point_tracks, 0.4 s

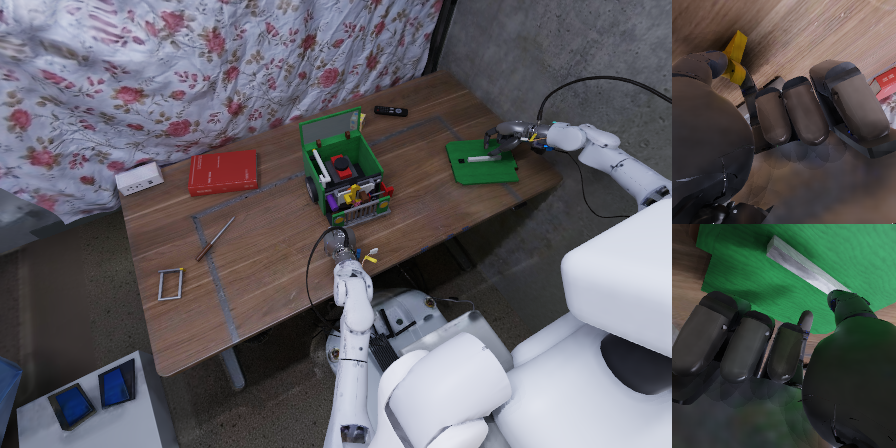R 553 -267 1201, -22 52 82, 6 85 -52, 23, tips -61 -145 231, -61 -177 229, -25 -142 141, -5 -144 132, 11 -151 128. L 33 87 1046, -6 44 90, -52 -78 35, 8, tips -65 155 212, -67 177 217, -35 149 126, -22 154 116, -3 163 109. Camera 963, 0 -51 -86
0: (509.7, 125.2, 1.102)
1: (486.5, 146.3, 1.212)
2: (490.1, 154.9, 1.189)
3: (-0.061, -0.145, 0.231)
4: (-0.061, -0.177, 0.229)
5: (-0.025, -0.142, 0.141)
6: (-0.005, -0.144, 0.132)
7: (0.011, -0.151, 0.128)
10: (350.2, 236.1, 0.938)
11: (344.2, 247.8, 1.051)
12: (348.9, 255.0, 1.041)
13: (-0.065, 0.155, 0.212)
14: (-0.067, 0.177, 0.217)
15: (-0.035, 0.149, 0.126)
16: (-0.022, 0.154, 0.116)
17: (-0.003, 0.163, 0.109)

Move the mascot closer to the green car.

0: (509.8, 125.1, 1.102)
1: (486.4, 146.0, 1.212)
2: (490.2, 155.1, 1.189)
3: (-0.061, -0.146, 0.230)
10: (350.0, 235.7, 0.940)
11: (342.5, 245.2, 1.056)
12: (350.4, 257.1, 1.039)
13: (-0.065, 0.154, 0.212)
